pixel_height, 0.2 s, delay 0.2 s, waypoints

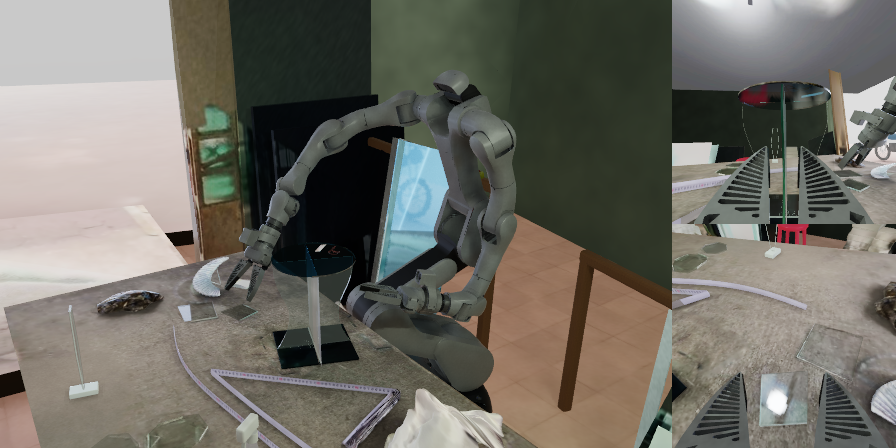R -322 881 1757, -44 77 -46, -72 0 69, 104. L 92 795 1591, -93 -27 -24, -25 1 97, 39. Camera 959, 0 34 94, 100 0 0

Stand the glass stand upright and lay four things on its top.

R239297062501499500501 L367292163500500499501
